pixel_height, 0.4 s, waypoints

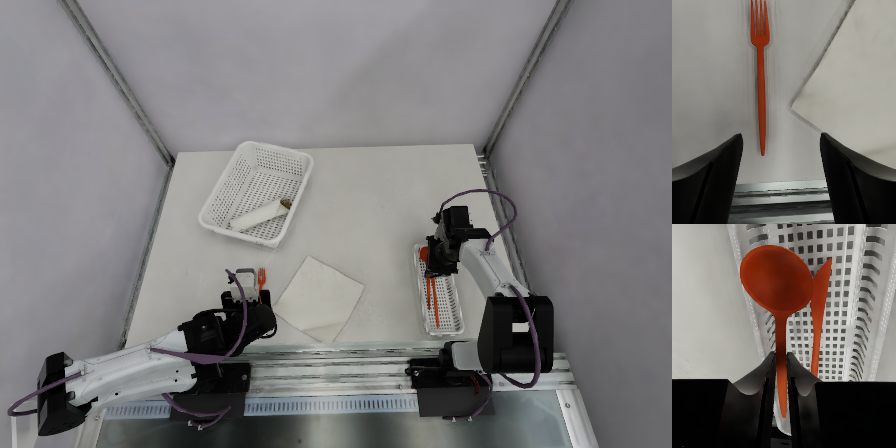R 245 915 378, -15 95 27, 98 18 -8, 7. L -216 887 267, 4 66 75, 100 -8 1, 60. Camera 983, -1 86 51, 100 2 0

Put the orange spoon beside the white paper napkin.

R403280073497490500493 L248306131495501509500
